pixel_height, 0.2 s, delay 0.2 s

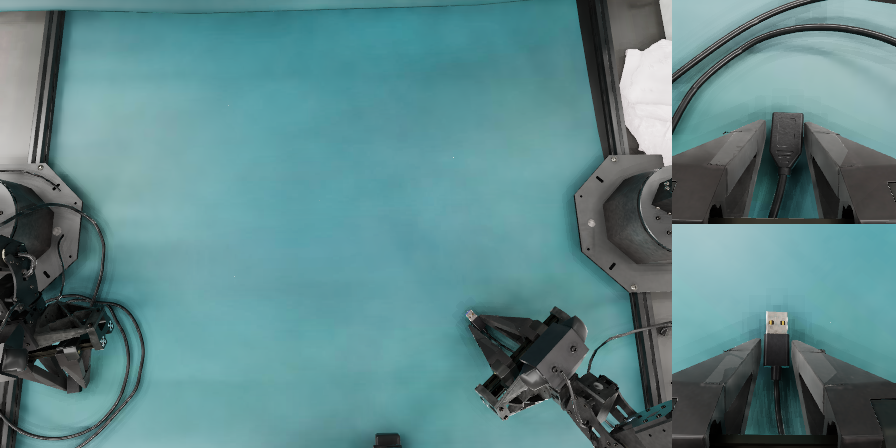R 207 654 -16, -52 65 56, 74 0 68, 13. L -363 657 -87, 14 64 -75, -98 0 -18, 16. Camera 676, 0 98 20, 100 0 0

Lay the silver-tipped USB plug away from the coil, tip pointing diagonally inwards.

R480328015501499500487 L075380015499499500484
